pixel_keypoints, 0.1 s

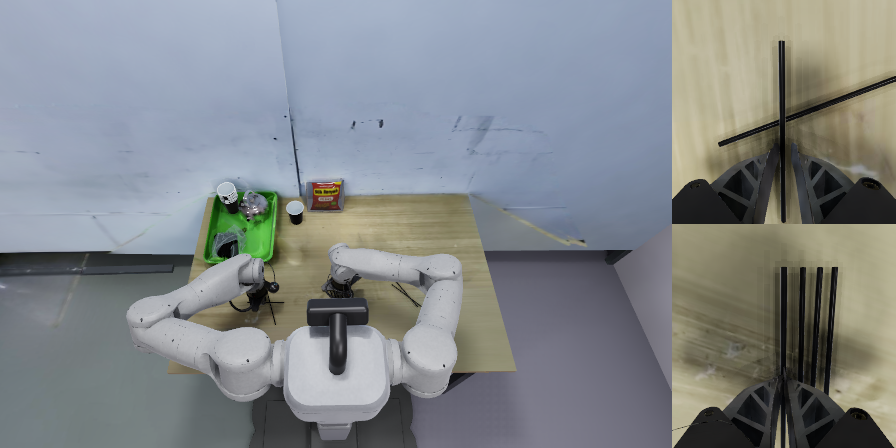R 20 263 1383, -1 56 83, -94 29 -20, 3. L -270 288 1361, 4 55 83, -2 83 -55, 14. Camera 1309, 1 -56 -83

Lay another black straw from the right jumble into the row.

R506584501509602502501607500 L421595501428620503429611499
